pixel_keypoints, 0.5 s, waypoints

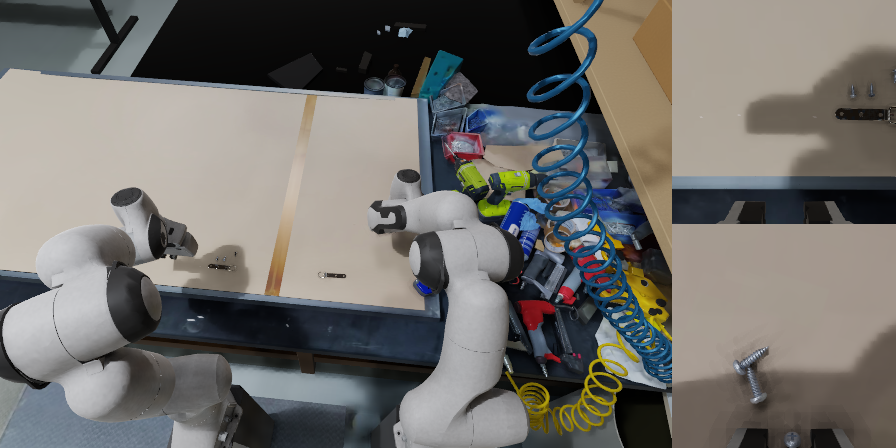R 209 18 1358, -1 57 82, 98 -17 14, 20. L -495 92 1128, -2 55 83, 100 9 -4, 19. Camera 1154, 2 -55 -83

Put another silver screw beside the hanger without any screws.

R564478506551509506565506507 L318514500341547500326545500
